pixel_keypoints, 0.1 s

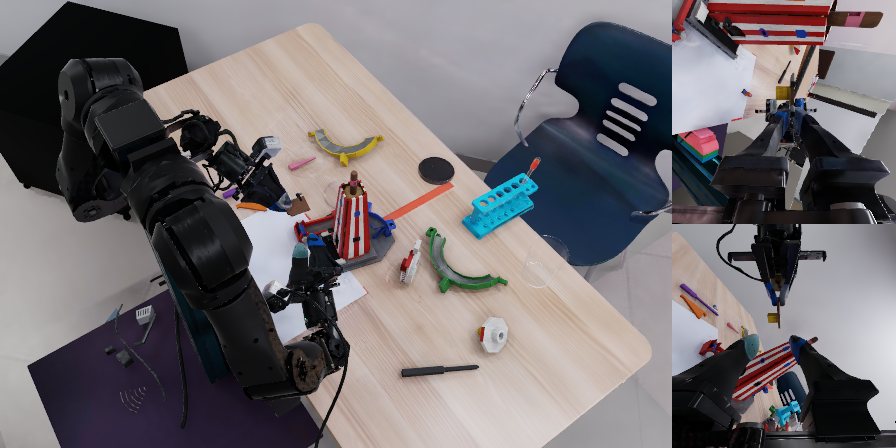R -54 31 1102, -20 -93 31, 49 -36 -79, 38. L -88 -31 1106, 77 62 14, 46 -38 -80, 4. Camera 1094, 1 -57 -82

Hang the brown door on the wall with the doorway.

R483616503462528504477512503 L400411499454472500451477496
